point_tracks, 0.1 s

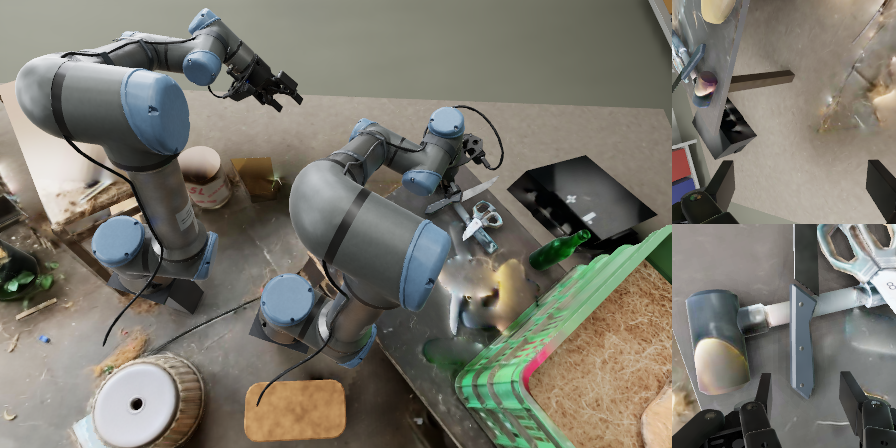R 309 -103 1132, 22 38 90, 35 83 -44, 47. L -128 -339 1137, 63 47 62, -71 3 70, 87. Camera 1086, 10 -38 -92
0: (444.3, 166.7, 1.025)
1: (438.0, 179.0, 1.147)
2: (449.1, 197.4, 1.117)
10: (260.4, 77.3, 1.063)
11: (280.2, 110.8, 1.175)
12: (303.7, 101.8, 1.099)

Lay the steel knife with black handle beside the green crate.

0: (445.6, 177.9, 1.061)
1: (437.6, 185.5, 1.185)
2: (448.1, 204.5, 1.161)
10: (260.4, 77.4, 1.063)
11: (280.2, 110.9, 1.175)
12: (303.7, 101.9, 1.099)
